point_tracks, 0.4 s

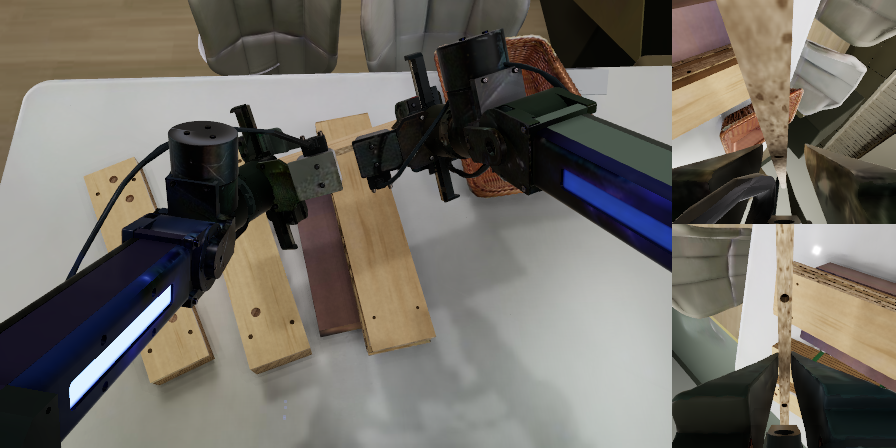R 85 -121 635, -36 -18 92, 28 92 29, 8. L -42 -80 622, 50 -41 77, -27 -91 -31, 35. Camera 800, 0 -39 -92
0: (456.8, 130.4, 0.525)
1: (399.5, 119.3, 0.631)
2: (404.8, 140.6, 0.639)
10: (241.4, 195.1, 0.530)
11: (296.4, 139.6, 0.614)
12: (309.1, 180.9, 0.631)

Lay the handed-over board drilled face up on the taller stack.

0: (457.1, 129.8, 0.525)
1: (400.5, 121.6, 0.631)
2: (404.2, 136.8, 0.637)
10: (241.8, 194.5, 0.530)
11: (301.0, 153.3, 0.620)
12: (305.7, 168.5, 0.626)
